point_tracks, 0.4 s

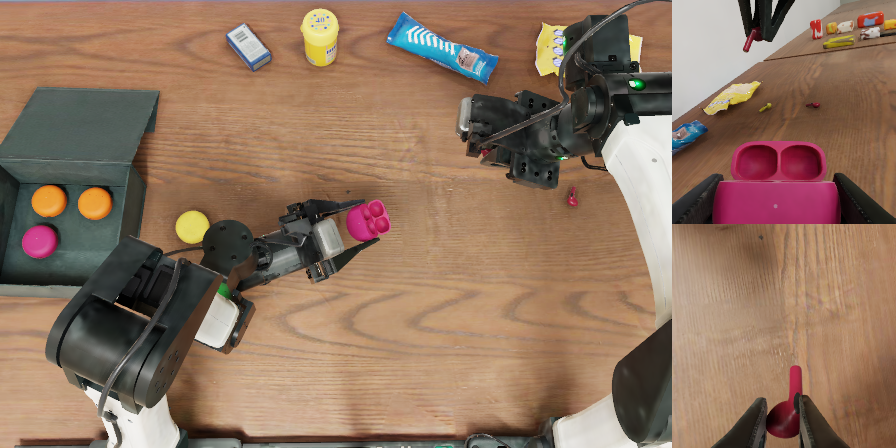R 193 -89 787, -42 8 90, 15 -98 15, 15. L 35 -1 813, 93 -34 15, 36 93 -8, 49. Camera 906, 1 -33 -94
0: (561.4, 133.4, 0.678)
1: (488.5, 166.8, 0.784)
2: (491.8, 139.8, 0.789)
10: (275.3, 255.5, 0.796)
11: (372.3, 248.0, 0.811)
12: (353.1, 198.4, 0.816)

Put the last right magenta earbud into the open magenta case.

0: (492.3, 156.3, 0.635)
1: (433.8, 194.0, 0.743)
2: (424.6, 170.0, 0.743)
10: (275.3, 255.3, 0.796)
11: (370.7, 244.0, 0.811)
12: (354.8, 202.3, 0.816)
